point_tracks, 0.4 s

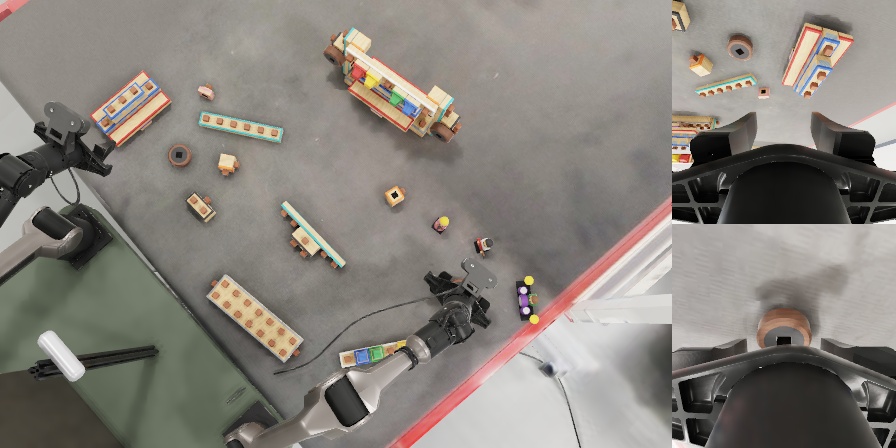R 274 142 1463, 21 -16 97, -82 -57 8, 70. L -473 -170 1321, 33 -40 86, -84 -53 8, 58. Camera 1498, 0 -14 -99
0: (459.9, 304.3, 1.347)
1: (478.6, 301.0, 1.459)
2: (444.3, 277.2, 1.466)
10: (54.7, 157.3, 1.218)
11: (80.4, 127.8, 1.324)
12: (112.8, 148.5, 1.318)

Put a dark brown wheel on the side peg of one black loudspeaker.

0: (458.3, 303.4, 1.356)
1: (476.4, 300.7, 1.469)
2: (442.3, 277.6, 1.476)
10: (54.7, 157.3, 1.218)
11: (80.2, 127.8, 1.324)
12: (112.9, 148.6, 1.318)
